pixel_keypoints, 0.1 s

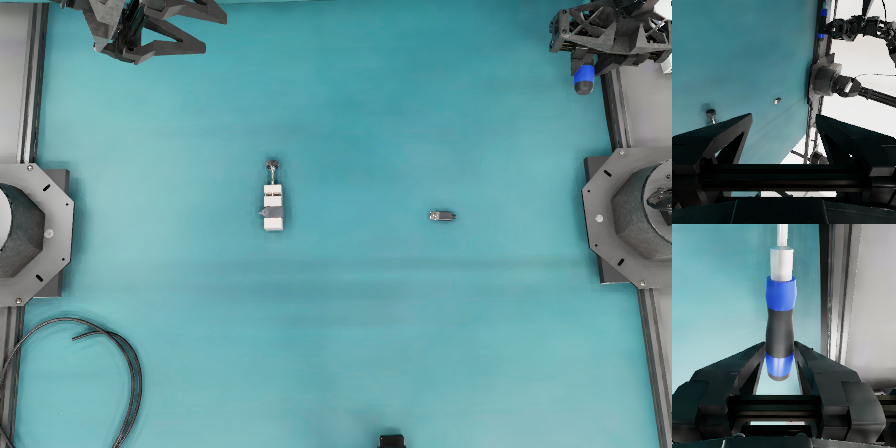R 364 -228 794, -1 25 97, 99 11 -2, 25. L -150 -218 608, 83 8 55, 55 -19 -81, 63. Camera 784, 0 -20 -98

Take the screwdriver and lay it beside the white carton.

R791195504741269503754271504 L252159500382179497354236503
